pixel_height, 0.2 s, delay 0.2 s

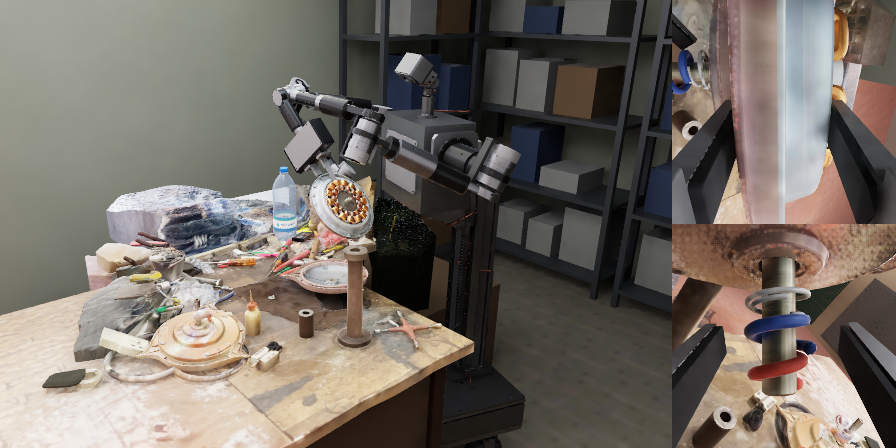R -16 569 1644, -3 0 -100, -78 -63 2, 45. L -19 465 1628, 50 73 -46, 54 -68 -50, 31. Camera 866, 0 34 94, 100 0 0

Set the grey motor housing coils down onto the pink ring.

R331215297500500500455 L329181401500500500469
